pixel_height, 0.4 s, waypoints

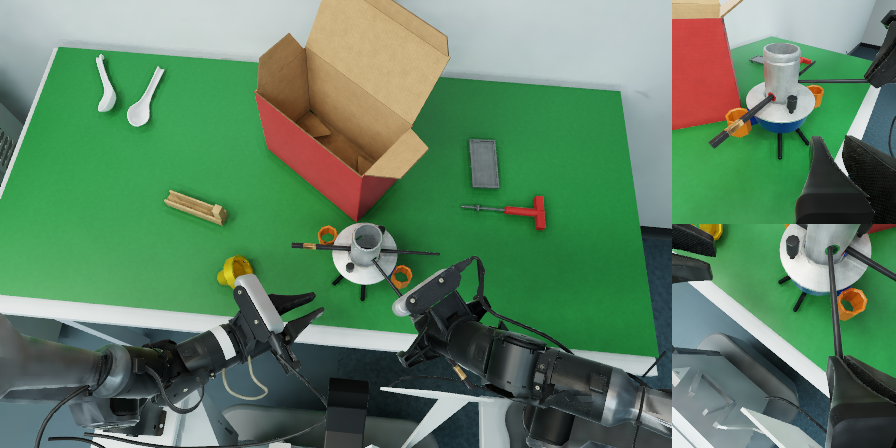R 129 736 149, -31 86 40, 81 2 59, 5. L -33 735 168, 81 35 48, 51 0 -86, 20. Camera 861, 0 93 38, 100 0 0

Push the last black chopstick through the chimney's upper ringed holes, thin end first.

R426323119499500497495 L311306126500500500501
